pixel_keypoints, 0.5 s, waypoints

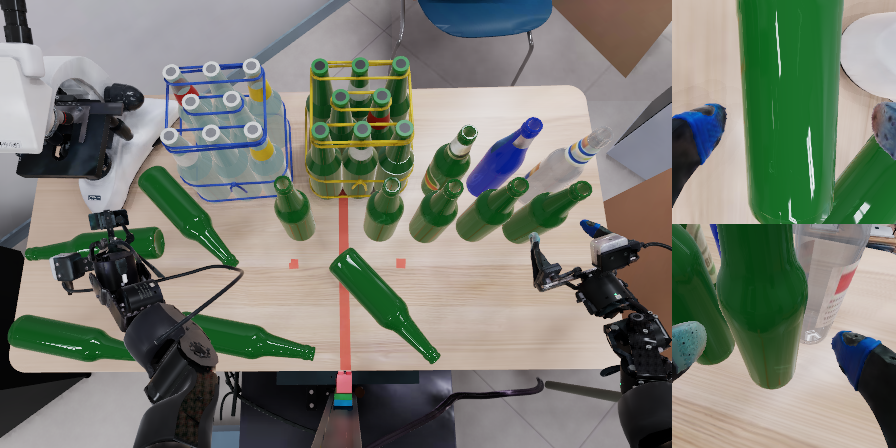R 382 13 739, -25 -76 60, 96 -29 3, 86. L -428 43 843, -45 -16 88, -9 -97 -22, 91. Camera 873, -2 -25 -97

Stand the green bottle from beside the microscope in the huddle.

R768626491698538473760514475 L281550525276487521288571523
